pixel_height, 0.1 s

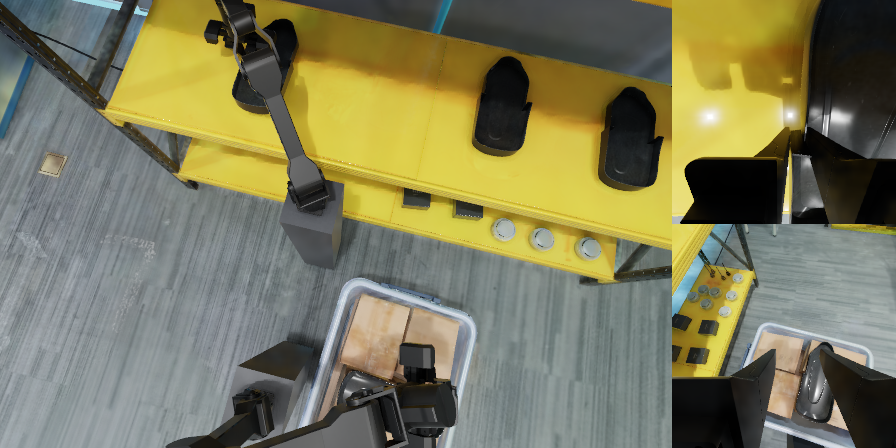R 187 775 -150, 63 78 -2, -4 1 -100, 40. L -255 938 715, 2 100 -4, 97 -3 -23, 12. Camera 1003, 0 97 23, 100 0 0

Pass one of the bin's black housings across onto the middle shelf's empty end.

R434393227500500500499 L247057060500500500488
